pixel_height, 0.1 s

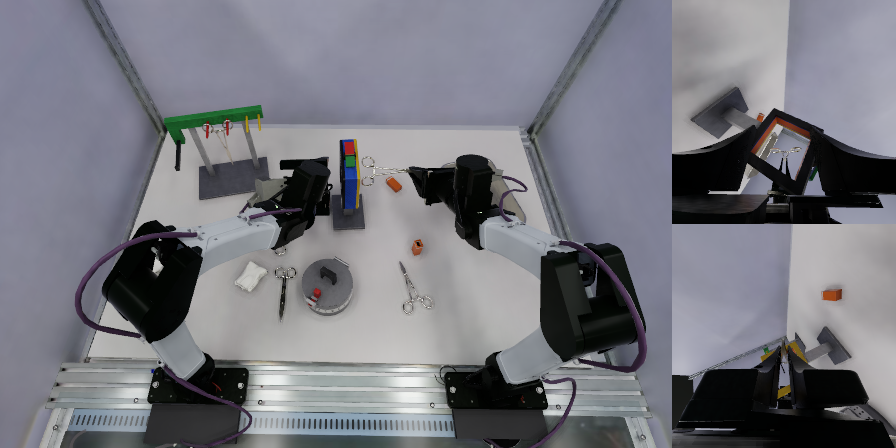R 182 685 559, -23 41 88, 1 91 -42, 9. L -37 691 548, 1 47 88, -2 -88 47, 84. Camera 854, -1 85 52, 100 1 0

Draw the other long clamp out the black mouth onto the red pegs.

R404173162506504499491 L323178164500500500501
